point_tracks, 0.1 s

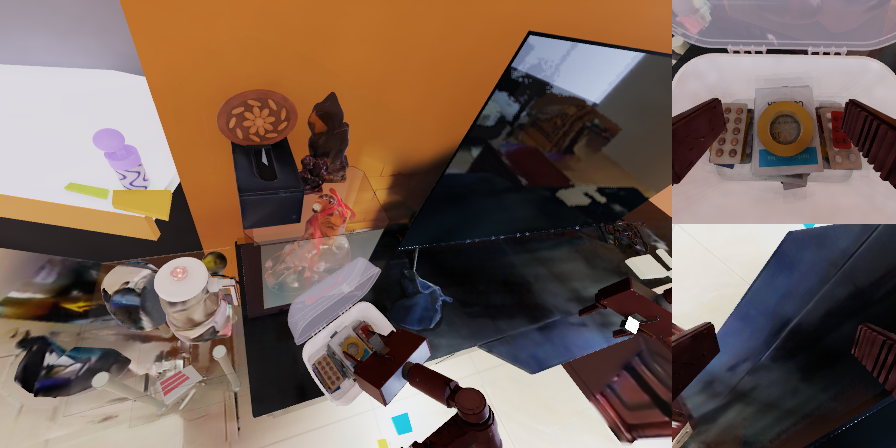R 762 285 792, -22 59 77, -81 -55 19, 91. L 62 313 709, -56 3 83, 75 -41 52, 80. Camera 865, 18 -63 -76
0: (646.3, 307.8, 0.699)
1: (620.0, 334.9, 0.781)
2: (581.6, 311.0, 0.802)
10: (394.4, 363.5, 0.609)
11: (373.3, 333.4, 0.735)
12: (346.1, 358.1, 0.683)

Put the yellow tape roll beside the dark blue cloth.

0: (653.0, 308.8, 0.703)
1: (629.4, 336.0, 0.783)
2: (588.9, 312.4, 0.809)
10: (394.4, 363.5, 0.609)
11: (373.4, 333.4, 0.735)
12: (346.0, 358.2, 0.683)
